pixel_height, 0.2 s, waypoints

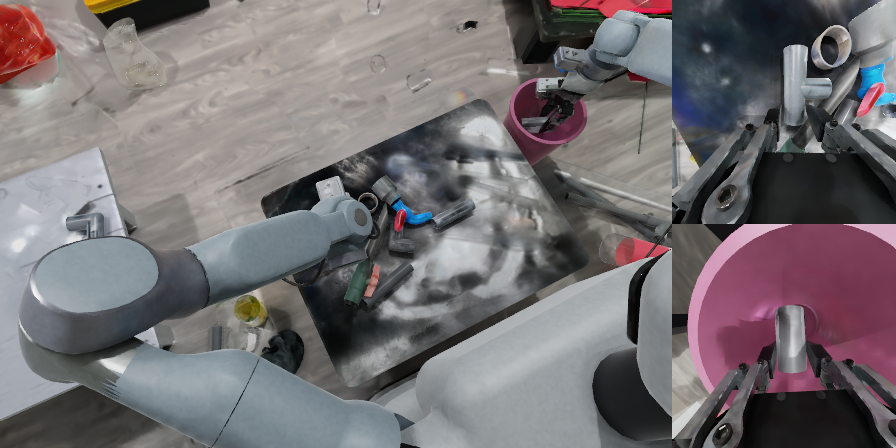R 536 1031 608, -12 99 -8, 13 10 99, 39. L 42 920 266, 13 97 22, 94 -19 27, 34. Camera 1215, 0 95 31, 100 0 0

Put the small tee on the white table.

R537131150500500500489 L356238294500499500483
